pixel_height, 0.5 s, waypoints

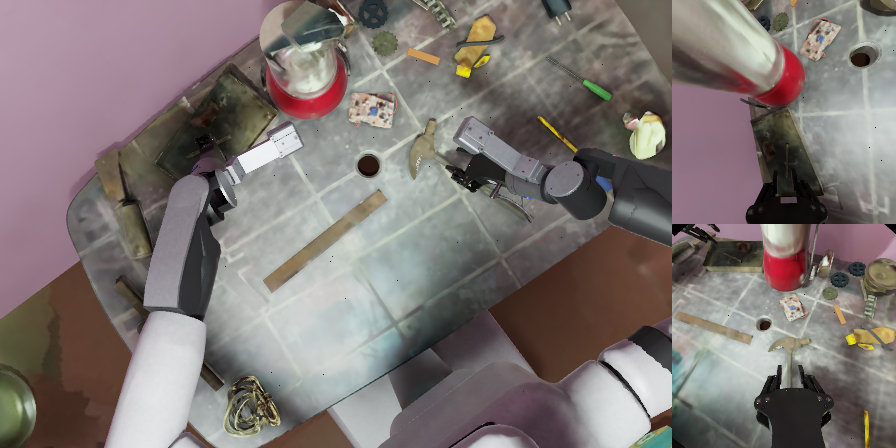R 215 1213 162, -51 82 27, 54 7 84, 29. L -207 1202 182, -10 90 42, 43 42 -80, 24. Camera 1298, 0 100 4, 100 0 0

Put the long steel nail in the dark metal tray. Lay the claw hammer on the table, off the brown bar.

R461161105499500500501 L219152117501501500501
